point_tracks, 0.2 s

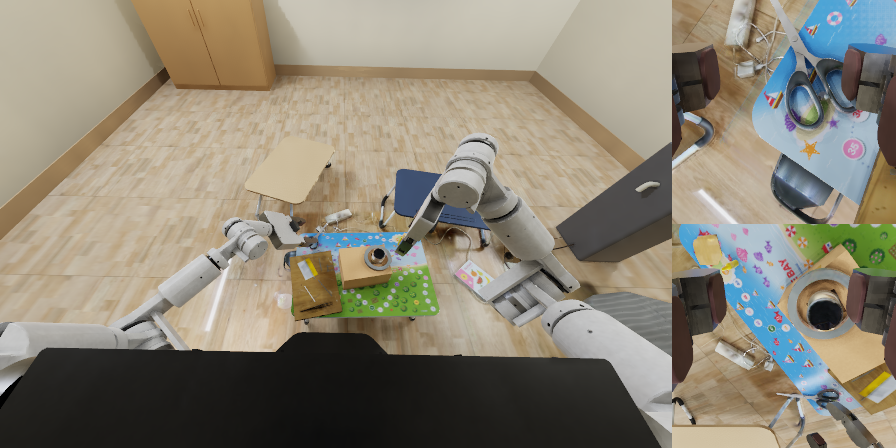R 257 55 829, -2 44 90, -57 74 -37, 101. L -132 38 1088, 38 5 92, 52 81 -26, 102. Base. Camera 965, 2 -59 -80
0: (418.1, 224.7, 0.721)
1: (414.2, 226.7, 0.851)
2: (399.1, 252.1, 0.806)
10: (294.3, 231.4, 0.977)
11: (314.5, 242.7, 1.072)
12: (302.0, 221.7, 1.104)
base: (0.000, 0.000, 0.000)

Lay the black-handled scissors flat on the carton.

0: (418.1, 224.8, 0.721)
1: (414.2, 226.8, 0.851)
2: (399.0, 252.1, 0.806)
10: (293.5, 235.3, 0.978)
11: (315.6, 243.0, 1.074)
12: (299.8, 224.5, 1.105)
